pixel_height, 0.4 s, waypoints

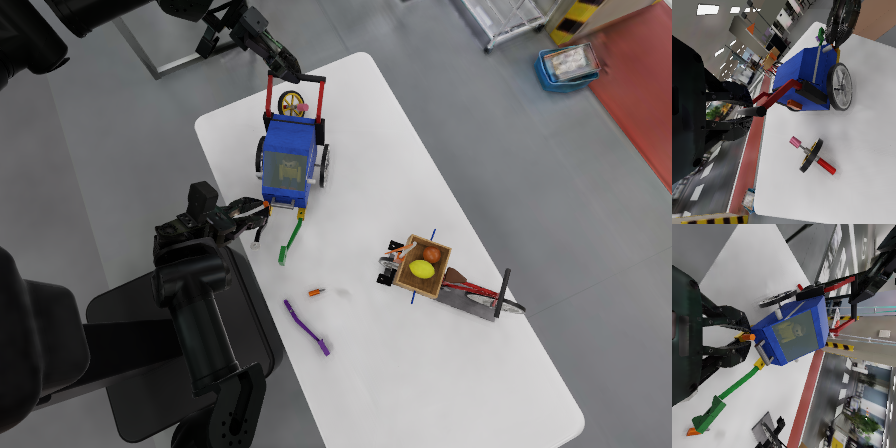R -186 803 246, 57 64 51, 73 -12 -67, 19. L -93 684 532, 69 59 -41, 12 47 87, 16. Camera 899, 0 97 24, 100 0 0

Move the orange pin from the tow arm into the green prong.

R263207096500500500481 L298077216500500500484
